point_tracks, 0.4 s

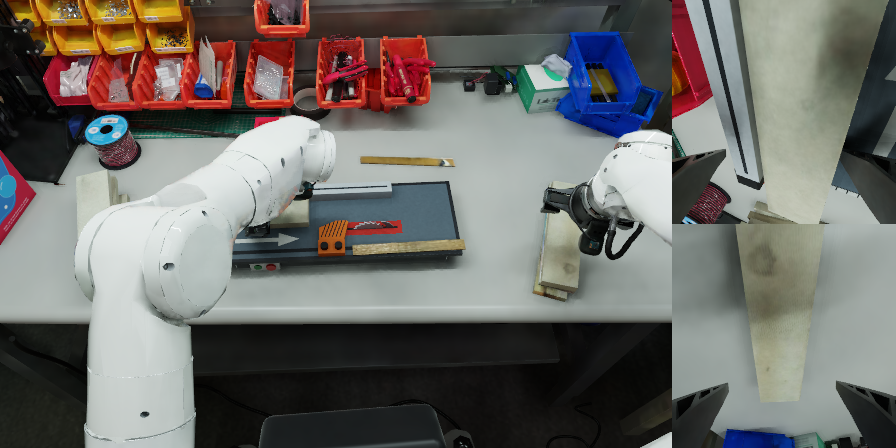R 428 -21 925, 17 15 97, -95 -22 20, 80. L -170 -35 1001, -38 24 89, 4 97 -25, 81. Camera 874, -4 -57 -82
0: (599.0, 198.4, 0.808)
1: (606.6, 218.2, 0.915)
2: (547.9, 206.0, 0.934)
10: (263.8, 186.8, 0.894)
11: (247.6, 231.5, 0.989)
12: (248.0, 181.0, 1.014)

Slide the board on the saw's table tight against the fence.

0: (598.9, 198.7, 0.808)
1: (607.0, 218.6, 0.915)
2: (547.5, 206.3, 0.935)
10: (253.6, 190.7, 0.885)
11: (239.5, 234.8, 0.981)
12: (239.9, 183.7, 1.005)
